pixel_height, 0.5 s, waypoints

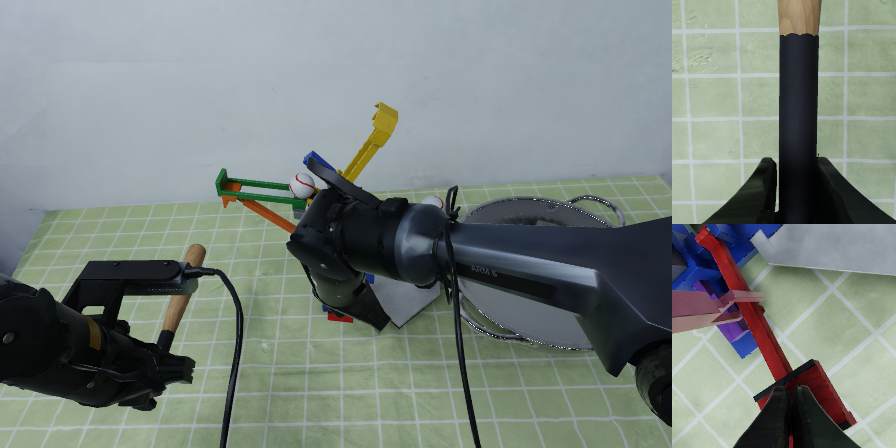R -21 461 320, -2 95 32, 70 25 -67, 0. L -219 400 188, 0 96 26, 100 1 -3, 15. Camera 547, -5 70 71, 100 7 0

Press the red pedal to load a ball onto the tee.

R344293104501502501500 L147381148500500500485
